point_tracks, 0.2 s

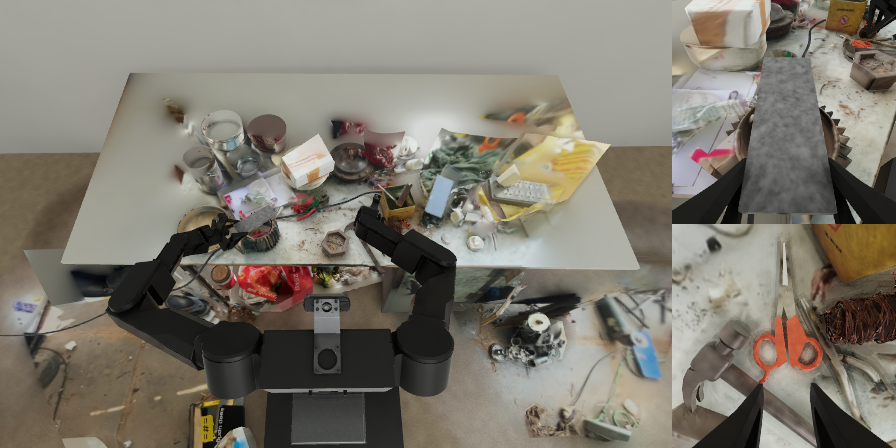R 127 15 1384, 9 24 97, 94 30 -16, 32. L -341 16 1305, 73 -26 63, 59 72 -38, 54. Camera 1293, 0 -47 -88
0: (369.2, 219.8, 1.268)
1: (362.7, 225.8, 1.388)
2: (375.8, 229.9, 1.380)
10: (209.6, 237.9, 1.229)
11: (246.3, 235.9, 1.291)
12: (236.3, 221.1, 1.319)

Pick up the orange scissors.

0: (369.3, 221.1, 1.282)
1: (362.9, 227.2, 1.402)
2: (375.8, 231.3, 1.393)
10: (211.3, 239.9, 1.241)
11: (244.8, 233.5, 1.311)
12: (240.3, 227.0, 1.324)
